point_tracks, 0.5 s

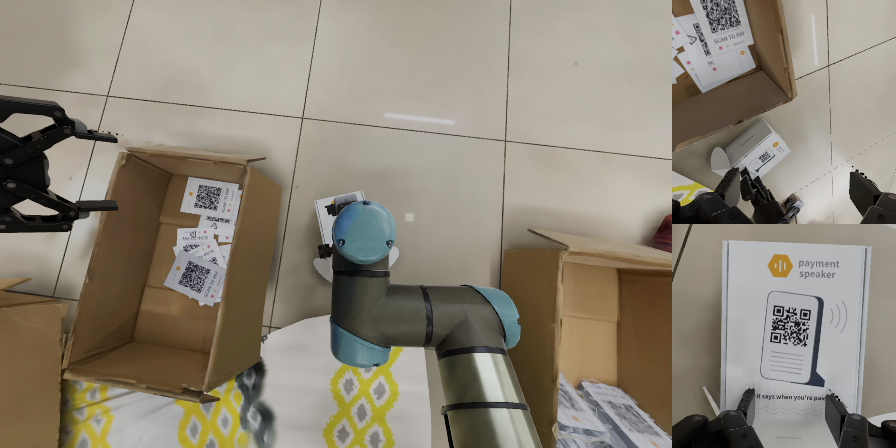R 34 56 606, 1 15 99, 98 -21 2, 60. L -295 -68 342, 60 -10 80, 29 -90 -33, 87. Camera 711, -1 -14 -99
0: (353.5, 244.2, 0.488)
1: (334.0, 251.2, 0.605)
2: (366.8, 244.0, 0.607)
10: (-43.5, 165.8, 0.246)
11: (116.3, 132.7, 0.324)
12: (115.8, 210.0, 0.359)

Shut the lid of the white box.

0: (358.4, 247.4, 0.459)
1: (334.9, 253.2, 0.577)
2: (373.5, 244.7, 0.579)
10: (-43.5, 165.9, 0.246)
11: (116.3, 132.6, 0.324)
12: (115.8, 210.0, 0.359)
